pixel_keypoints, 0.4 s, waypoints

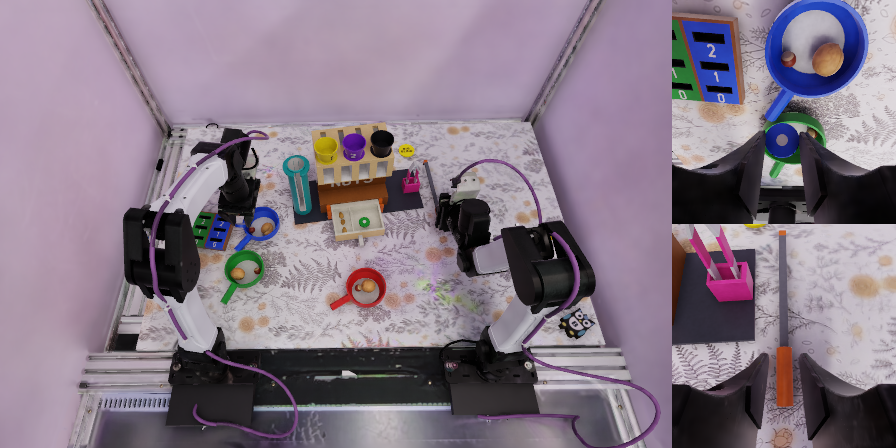R 286 -46 1068, -9 -63 77, 100 -8 5, 29. L -234 -10 1001, -2 35 94, 100 10 -2, 29. Camera 967, -2 -50 -86

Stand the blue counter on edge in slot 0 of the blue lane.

R622518500597475500617473500 L372460548388500533380498534
